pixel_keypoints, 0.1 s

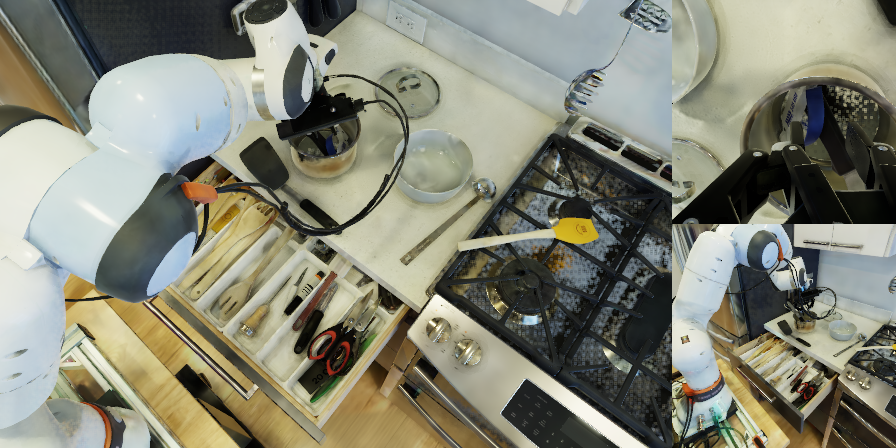R -25 -196 1027, 23 34 91, -95 26 14, 35. Camera 979, 0 -46 -89

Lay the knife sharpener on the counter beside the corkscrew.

R466307498495350498473361497
